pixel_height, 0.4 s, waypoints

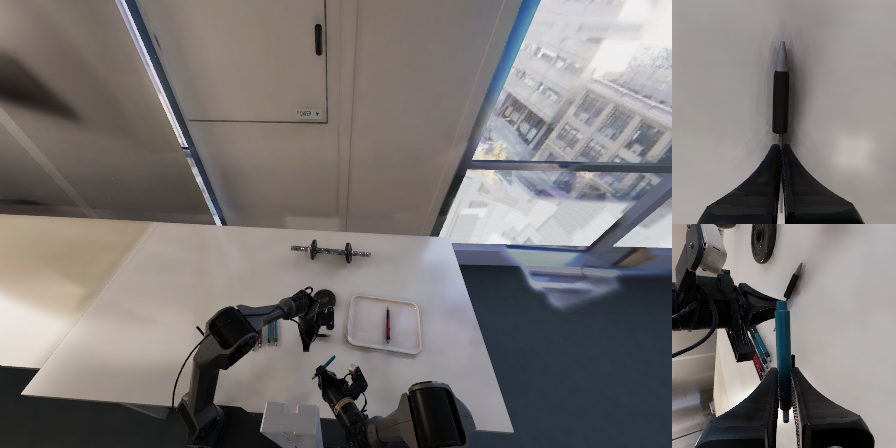R -34 872 238, -47 48 74, 35 87 -35, 9. L -87 938 377, -2 100 -2, 1 -2 -100, 1. Camera 952, 1 71 71, 100 -1 0

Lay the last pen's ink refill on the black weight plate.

R322372080500500500491 L303335014499499500499
